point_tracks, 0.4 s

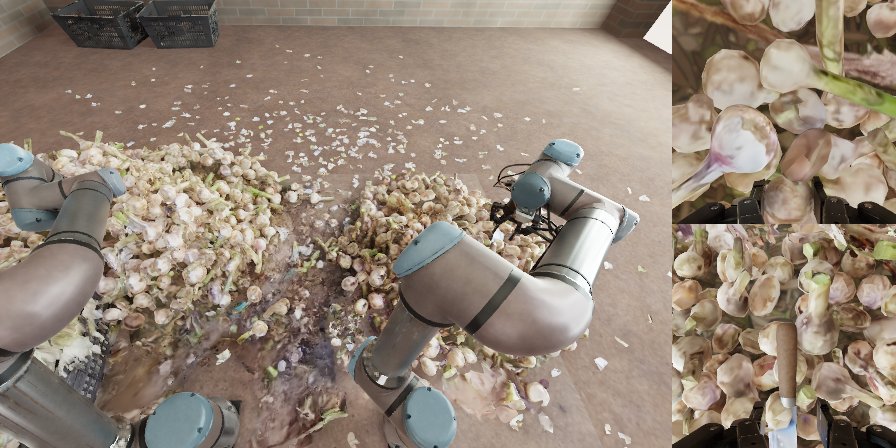R 524 27 919, -2 63 78, -83 -44 34, 45. L -807 -66 938, -25 25 94, -86 39 -33, 41. Camera 964, 1 -63 -78
0: (522.8, 206.5, 0.826)
1: (514.0, 237.2, 0.908)
2: (492.8, 227.9, 0.930)
10: (59.8, 190.1, 0.826)
11: (72.5, 206.9, 0.928)
12: (94.2, 199.9, 0.948)

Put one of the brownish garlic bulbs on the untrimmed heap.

0: (522.7, 206.6, 0.826)
1: (513.9, 237.3, 0.908)
2: (492.8, 227.9, 0.930)
10: (61.4, 191.6, 0.830)
11: (81.2, 205.8, 0.939)
12: (88.3, 203.5, 0.946)
